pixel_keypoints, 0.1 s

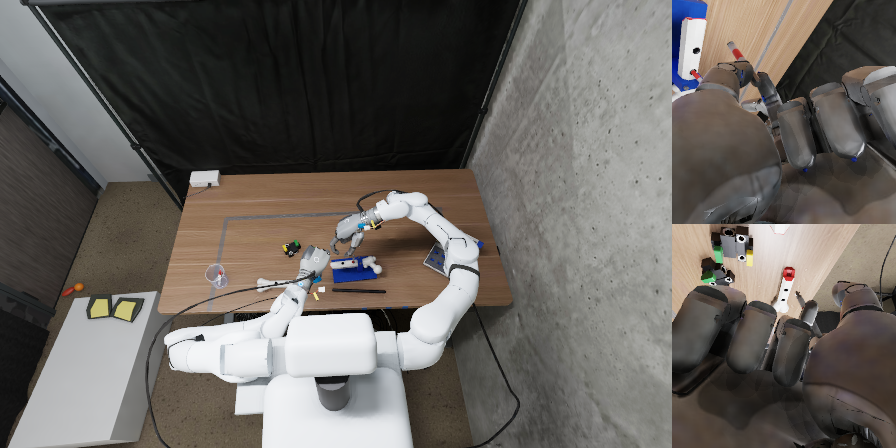R 21 113 1327, -12 82 57, 91 31 -26, 21, tips -60 -148 231, -56 -175 231, -30 -144 134, -9 -147 131, 10 -154 123. L -52 136 1306, -10 4 99, 20 -98 6, 5, tips -55 160 218, -55 175 221, -30 153 127, -9 155 123, 10 161 115. Camera 1392, -1 -54 -84

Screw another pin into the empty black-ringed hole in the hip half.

R519511497509544503521551501t500499500i500501500 L494548508491547507490552507t500500500
